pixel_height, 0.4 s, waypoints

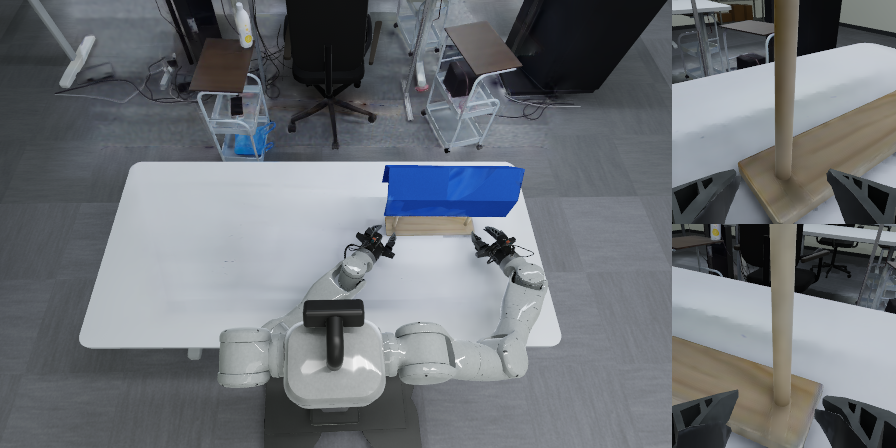R 526 1254 627, -34 34 88, 93 -5 37, 49. L 186 1253 630, 53 34 78, 83 0 -56, 48. Camera 1336, 0 88 47, 100 0 0

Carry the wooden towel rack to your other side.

done
